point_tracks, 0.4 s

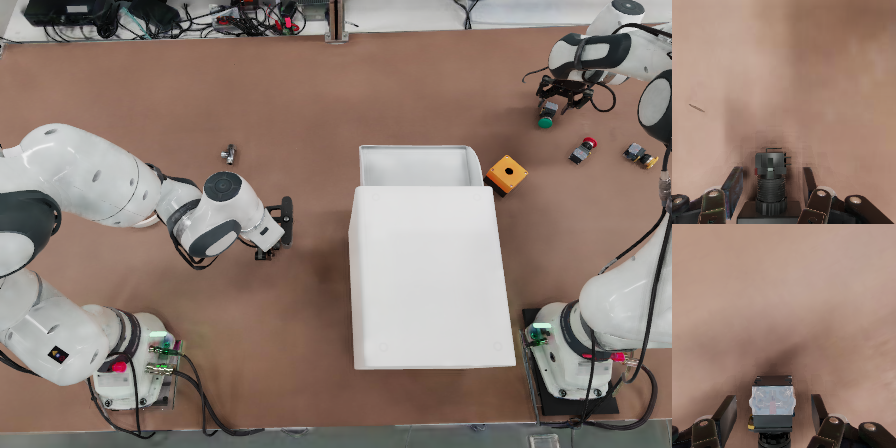R 651 -350 1200, 2 36 93, 91 38 -17, 62. L -177 56 1073, 13 36 93, 4 93 -36, 50. Camera 1038, -2 -36 -93
0: (573.4, 79.9, 1.088)
1: (538.5, 103.3, 1.207)
2: (565.8, 112.3, 1.193)
10: (256.4, 229.4, 0.962)
11: (269.9, 257.2, 1.061)
12: (270.5, 232.7, 1.086)

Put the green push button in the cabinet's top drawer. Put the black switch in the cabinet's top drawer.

0: (573.6, 80.6, 1.087)
1: (545.1, 106.0, 1.203)
2: (559.2, 110.6, 1.196)
10: (256.6, 229.4, 0.962)
11: (270.3, 249.9, 1.068)
12: (270.6, 239.5, 1.079)
